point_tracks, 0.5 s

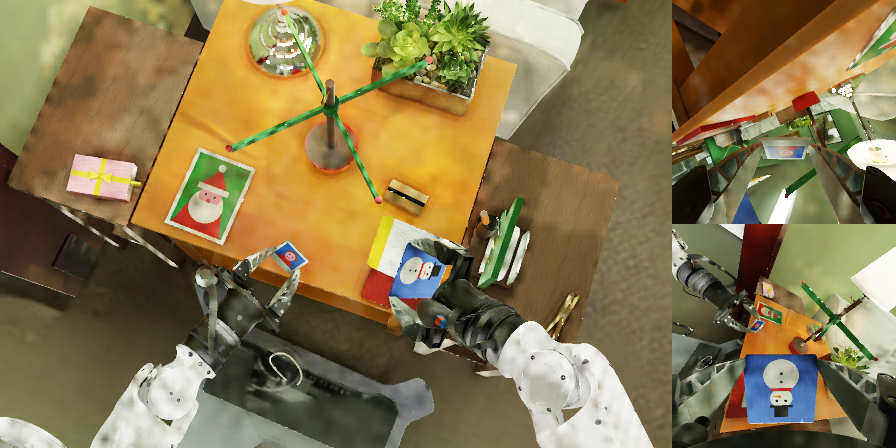R 112 74 1093, -59 -40 70, 30 -92 -27, 95. L -95 69 1270, 61 -69 40, -67 -71 -22, 53. Camera 1336, 0 -22 -98
0: (467.2, 311.2, 1.009)
1: (397.8, 306.4, 1.109)
2: (422.8, 238.1, 1.078)
10: (237.0, 314.0, 1.223)
11: (267.7, 248.7, 1.262)
12: (296.2, 278.0, 1.278)

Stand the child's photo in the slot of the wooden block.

0: (484.6, 285.3, 0.978)
1: (423.8, 258.9, 1.078)
2: (442.6, 216.0, 1.046)
10: (254.0, 314.0, 1.261)
11: (286.2, 253.1, 1.286)
12: (300.2, 263.9, 1.295)
